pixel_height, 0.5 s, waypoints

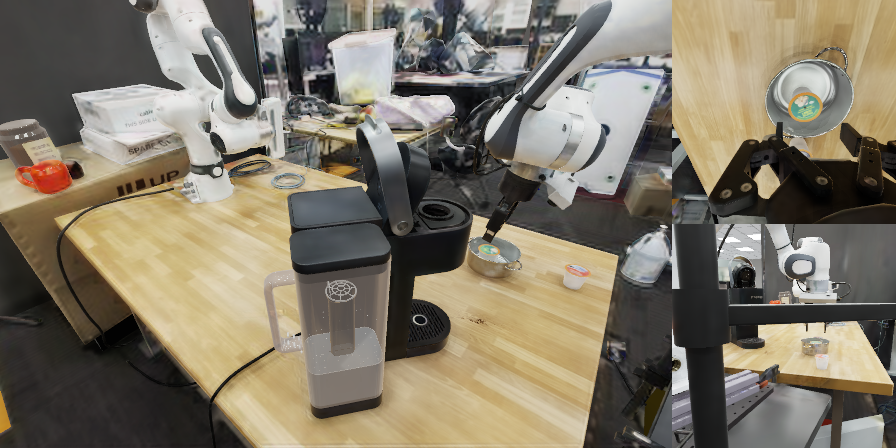R 373 429 685, -17 98 13, -63 -1 -78, 72. Camera 527, -2 50 87, 100 3 0

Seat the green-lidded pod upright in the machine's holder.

R488238077500522498501
